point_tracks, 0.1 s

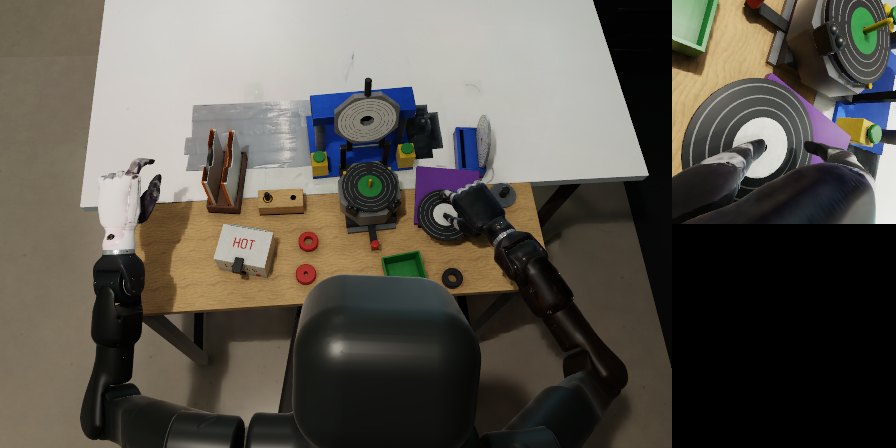R 228 -36 1212, -50 -1 87, -35 -91 -21, 32, tips -19 82 182, -20 131 191, -27 87 128, -44 92 126, -64 97 121. L -338 -102 1065, 40 -57 72, -22 -82 -53, 24, tips -2 103 163, -4 152 168, 13 111 115, 30 104 112, 46 110 111. Camera 1180, 1 -40 -92
0: (483.9, 206.3, 1.108)
1: (446.9, 218.4, 1.217)
2: (439.5, 196.0, 1.207)
3: (-0.019, 0.082, 0.182)
4: (-0.020, 0.131, 0.191)
5: (-0.027, 0.087, 0.128)
6: (-0.044, 0.092, 0.126)
7: (-0.064, 0.097, 0.121)
10: (111.9, 204.8, 0.979)
11: (150.9, 159.4, 1.053)
12: (160.0, 179.7, 1.076)
13: (-0.002, 0.103, 0.163)
14: (-0.004, 0.152, 0.168)
15: (0.013, 0.111, 0.115)
16: (0.030, 0.104, 0.112)
17: (0.046, 0.110, 0.111)

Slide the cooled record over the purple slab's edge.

0: (486.8, 204.9, 1.092)
1: (449.0, 216.9, 1.201)
2: (441.7, 194.9, 1.191)
3: (-0.019, 0.083, 0.182)
10: (111.9, 204.8, 0.979)
11: (150.2, 158.0, 1.052)
12: (160.5, 181.0, 1.078)
13: (-0.002, 0.104, 0.163)
14: (-0.004, 0.151, 0.168)
